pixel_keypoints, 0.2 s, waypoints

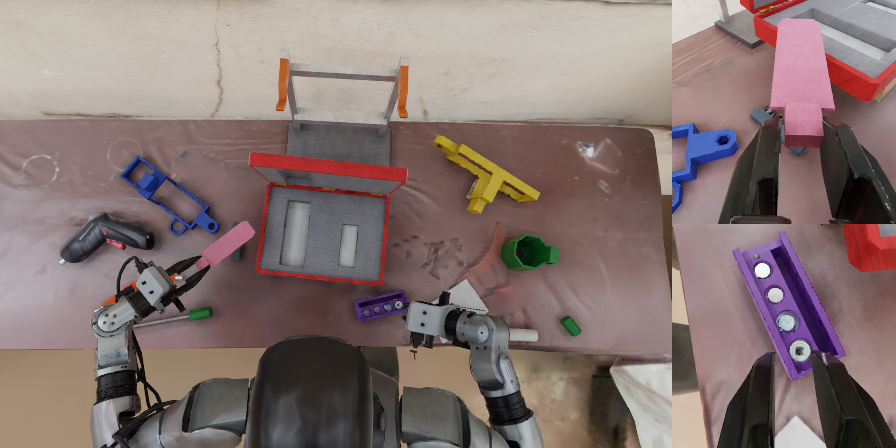R 144 175 773, -60 -2 80, 22 -97 14, 18. L -258 79 742, 72 -52 47, 63 77 -11, 20. Camera 860, 2 -17 -98

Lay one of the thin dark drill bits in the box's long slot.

R642646495590640504593615502 L307619500369567502363555499
